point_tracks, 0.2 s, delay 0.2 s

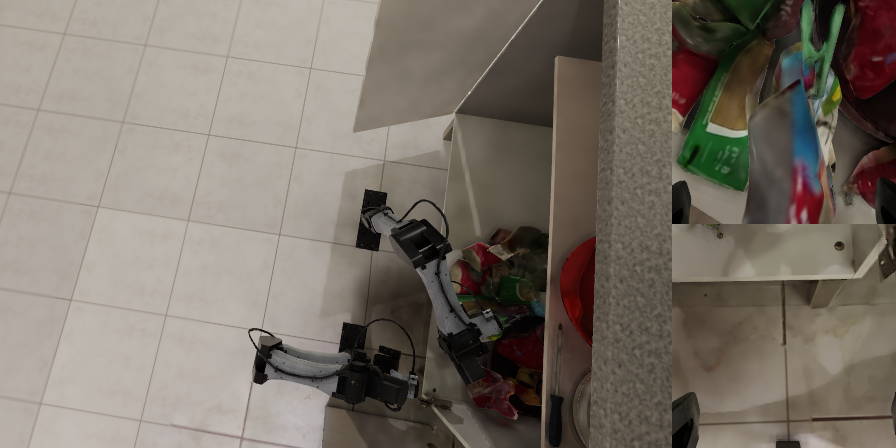R 175 440 976, 55 24 80, -17 97 -17, 97. L 395 304 958, 61 7 79, 41 83 -39, 91. Camera 1169, 0 -18 -98
0: (376.7, 377.3, 0.880)
1: (397.8, 351.4, 0.986)
2: (392.1, 392.6, 0.966)
10: (458.6, 336.3, 0.863)
11: (482.4, 346.6, 0.937)
12: (460.8, 310.4, 0.980)

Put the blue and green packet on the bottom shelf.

0: (376.7, 377.2, 0.880)
1: (397.8, 351.2, 0.986)
2: (392.0, 392.8, 0.966)
10: (460.5, 335.6, 0.885)
11: (482.4, 346.6, 0.960)
12: (462.7, 310.9, 1.002)
